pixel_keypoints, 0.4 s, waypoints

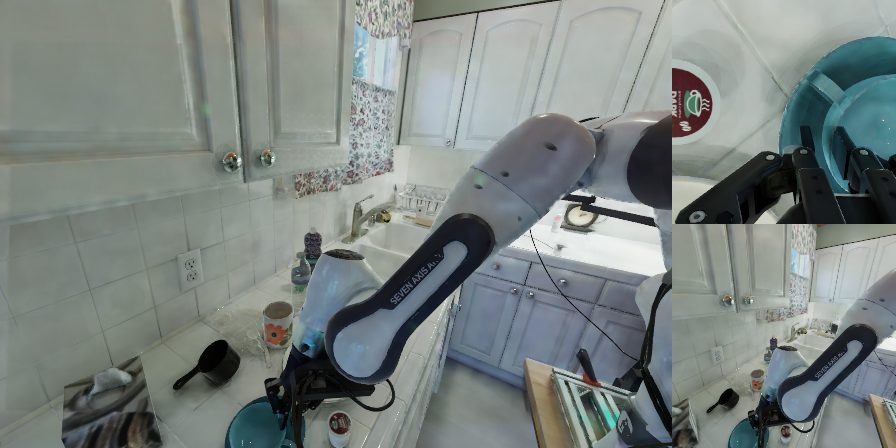R -90 373 516, -30 94 17, -88 -20 -44, 21. Camera 579, 4 -94 -33

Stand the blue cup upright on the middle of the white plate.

R467715504457793501440795506
